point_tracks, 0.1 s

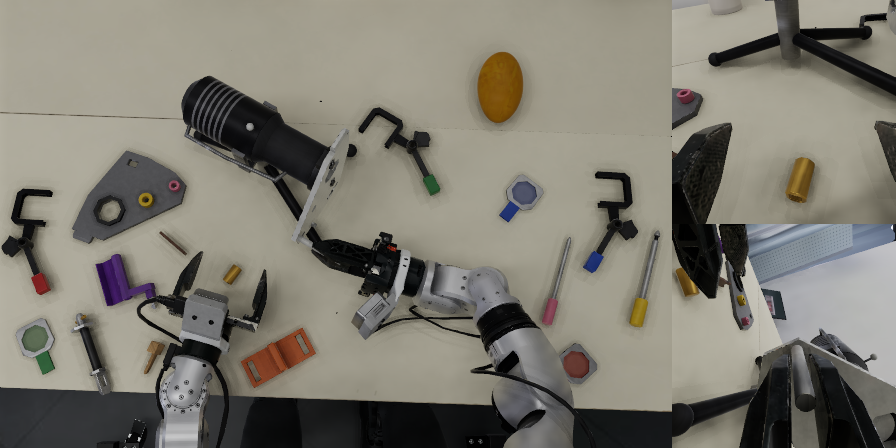R -19 33 760, -96 -29 1, 13 -46 -88, 8. L -141 60 802, 24 -85 46, 96 28 2, 82. Camera 840, 0 -25 -97
0: (411.7, 277.2, 0.759)
1: (319.7, 254.7, 0.772)
2: (322.1, 245.4, 0.748)
10: (199.7, 354.6, 0.746)
11: (267.5, 279.7, 0.803)
12: (194.1, 258.2, 0.800)

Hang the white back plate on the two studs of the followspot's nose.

0: (411.6, 277.2, 0.759)
1: (319.9, 253.5, 0.769)
2: (321.7, 246.8, 0.751)
10: (199.7, 354.6, 0.746)
11: (267.4, 279.7, 0.803)
12: (194.1, 258.3, 0.800)
